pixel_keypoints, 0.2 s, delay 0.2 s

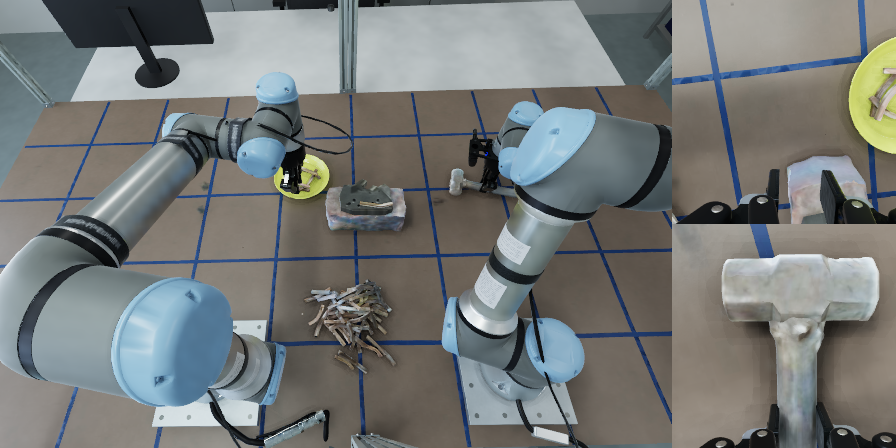R 475 -122 1152, 3 49 87, 23 -85 48, 26. L -103 -100 921, 3 49 87, 17 -86 48, 30. Camera 975, -3 -49 -87

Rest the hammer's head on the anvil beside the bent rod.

R659387439645430450645423440 L454396500463433498458452502
